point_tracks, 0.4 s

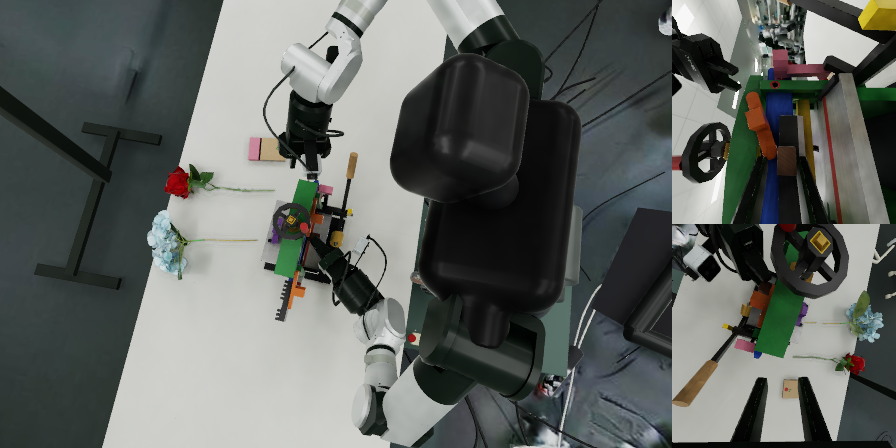R -80 -145 1027, -17 58 80, -97 4 -24, 31. L -49 50 1094, -63 -76 16, -1 21 98, 29. Camera 1250, 0 -22 -97
0: (307.8, 122.3, 0.931)
1: (312.4, 161.6, 1.033)
2: (290.9, 161.8, 1.021)
10: (347.0, 282.1, 1.075)
11: (316.5, 245.9, 1.118)
12: (315.8, 242.6, 1.071)

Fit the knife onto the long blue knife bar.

0: (307.8, 122.3, 0.931)
1: (313.5, 161.6, 1.034)
2: (289.7, 161.8, 1.020)
10: (348.0, 282.6, 1.076)
11: (317.8, 246.3, 1.120)
12: (317.1, 242.9, 1.072)
